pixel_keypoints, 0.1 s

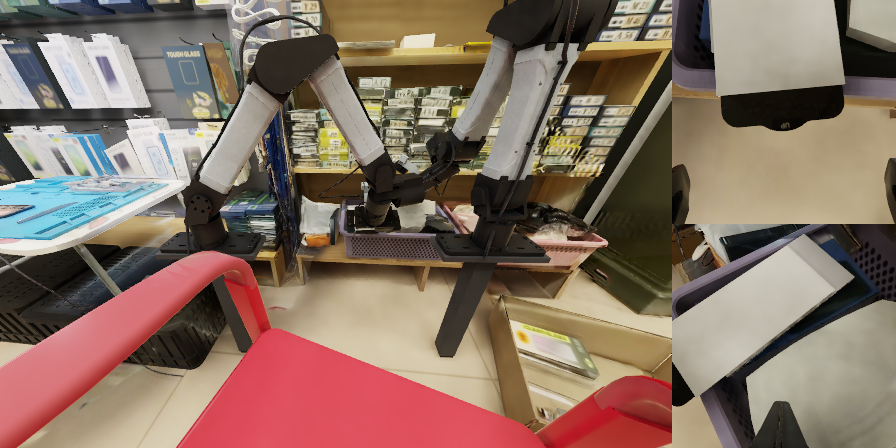R 204 -85 721, -59 40 70, 57 -41 71, 0. L 104 18 660, 2 44 90, 100 -3 -1, 98. Camera 669, -1 -87 -50

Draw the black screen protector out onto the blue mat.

R593431503559462499561459499 L542484507552510513515512503
